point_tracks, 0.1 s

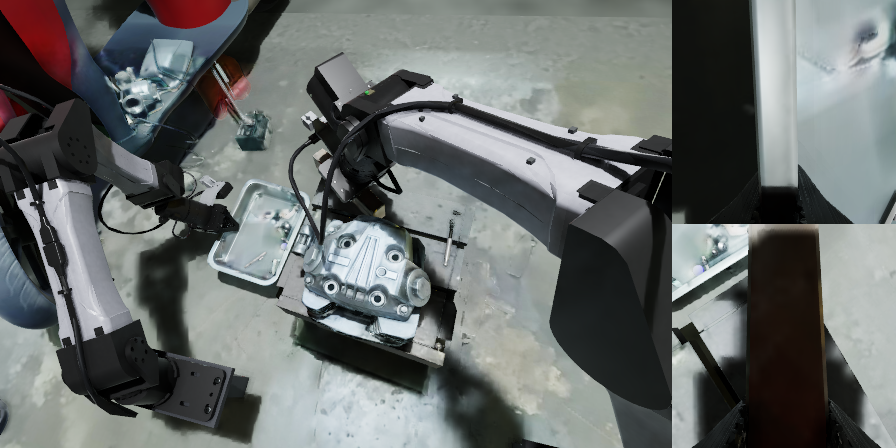R 23 -73 576, -11 15 98, 78 -60 18, 30. L -267 6 877, 56 27 78, 81 3 -59, 10. Camera 849, -12 -44 -89
0: (362.8, 157.1, 0.458)
1: (338.3, 189.9, 0.572)
2: (360.8, 173.1, 0.581)
10: (192.3, 212.7, 0.783)
11: (237.3, 226.5, 0.868)
12: (230.0, 226.1, 0.885)

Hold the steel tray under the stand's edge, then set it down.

0: (367.3, 162.4, 0.466)
1: (346.7, 189.8, 0.580)
2: (355.2, 182.7, 0.585)
10: (192.4, 216.3, 0.815)
11: (234.9, 229.6, 0.902)
12: (230.3, 229.5, 0.914)
